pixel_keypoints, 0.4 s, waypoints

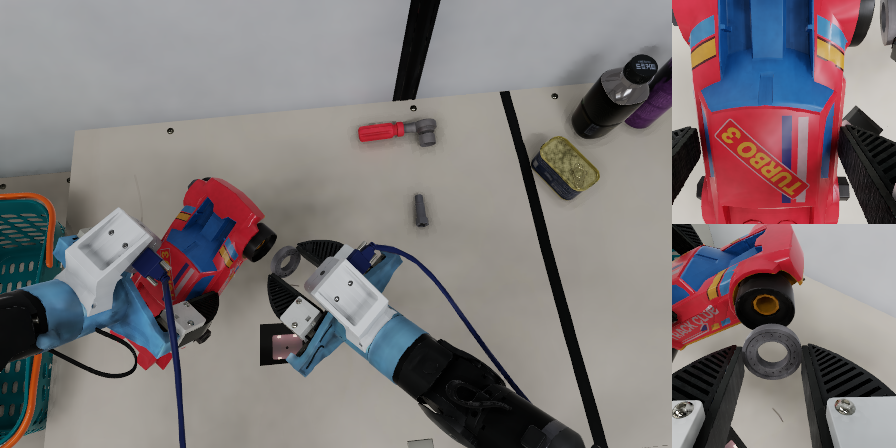R -52 53 563, -68 -42 60, 65 -72 25, 39. L -192 60 563, 38 -13 91, 75 62 -23, 94. Camera 723, -1 -33 -94

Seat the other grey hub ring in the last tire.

R525640490439580490466537484 L257615500363603508322545492
